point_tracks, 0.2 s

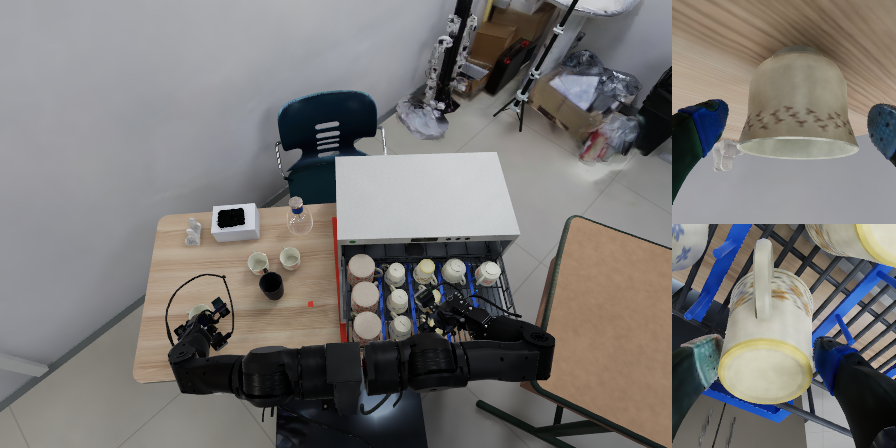R 288 303 1126, 1 48 88, 80 -53 27, 56. L -424 301 1245, -32 11 94, -75 58 -32, 91. Camera 1263, -2 -49 -87
0: (445.7, 318.0, 1.020)
1: (426.2, 337.1, 1.116)
2: (445.5, 321.3, 1.136)
10: (202.8, 323.3, 1.132)
11: (187.8, 329.9, 1.227)
12: (217.7, 307.2, 1.262)

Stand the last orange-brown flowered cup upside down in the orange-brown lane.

0: (446.0, 318.2, 1.022)
1: (431.9, 333.1, 1.122)
2: (440.7, 325.9, 1.132)
10: (202.3, 322.9, 1.131)
11: (187.0, 329.1, 1.226)
12: (216.9, 306.1, 1.261)
